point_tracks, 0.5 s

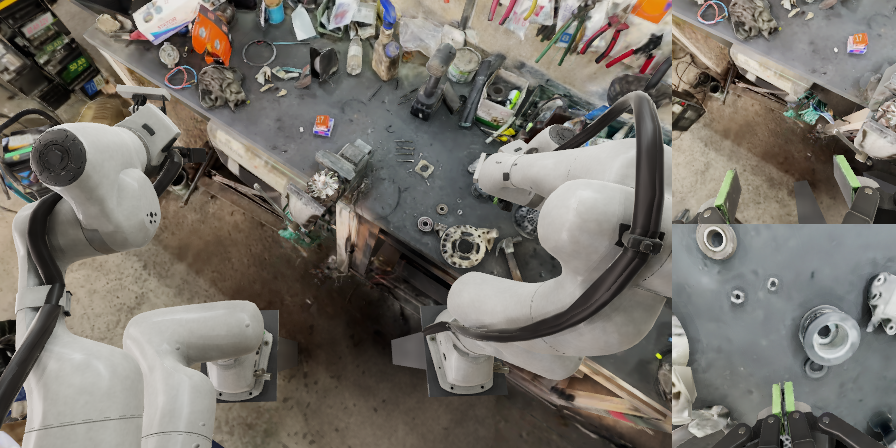R 477 -67 1097, 1 34 94, 31 -90 32, 5. L -329 -142 779, 0 -18 98, 100 -1 0, 87. Camera 1088, -1 -33 -94
0: (517.0, 183.1, 0.984)
1: (497.9, 204.7, 1.094)
2: (499.4, 197.3, 1.101)
10: (149.8, 156.2, 0.661)
11: (203.7, 155.6, 0.779)
12: (152.1, 156.1, 0.779)

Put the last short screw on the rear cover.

0: (545.3, 191.6, 0.977)
1: (523.4, 212.0, 1.086)
2: (524.5, 205.8, 1.093)
